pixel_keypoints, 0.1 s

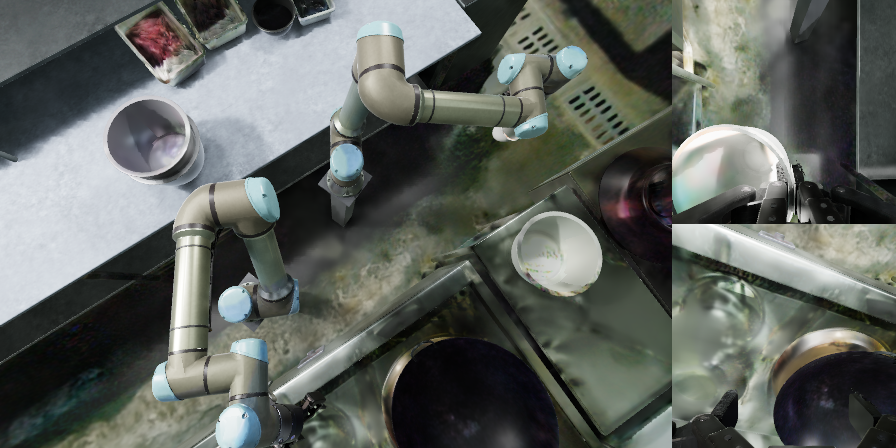R -59 497 861, 39 42 82, 61 -79 12, 88. L 581 -366 1174, -7 16 98, -53 -84 10, 6. Camera 1348, 0 -18 -98

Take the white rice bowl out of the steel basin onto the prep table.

L680287534660315530663320531
